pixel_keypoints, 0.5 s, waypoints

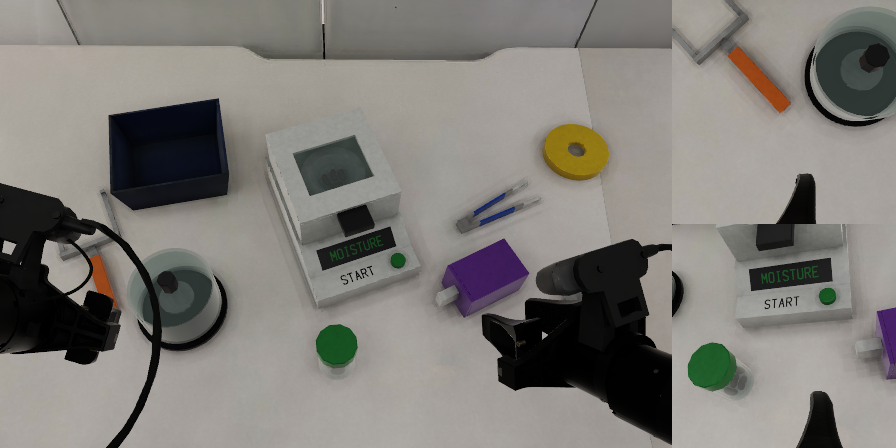R 161 87 566, -45 -17 88, 88 -20 42, 44. L -232 75 551, 9 11 99, 96 25 -12, 65. Camera 713, 0 -49 -87

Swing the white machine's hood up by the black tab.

R710674584600618579642598563 L228553621326597593259564594
